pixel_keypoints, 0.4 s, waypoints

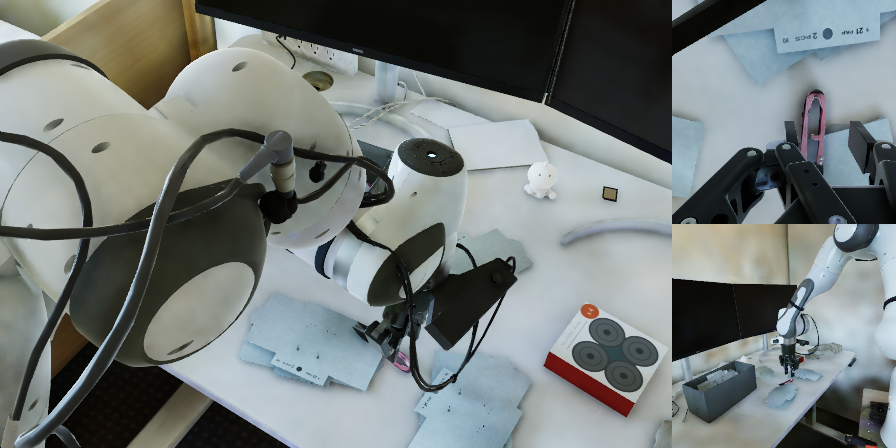R 89 160 1016, -3 67 74, -67 54 -51, 43. Camera 915, 0 -67 -74

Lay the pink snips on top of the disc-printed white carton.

R572600505579660503552699506
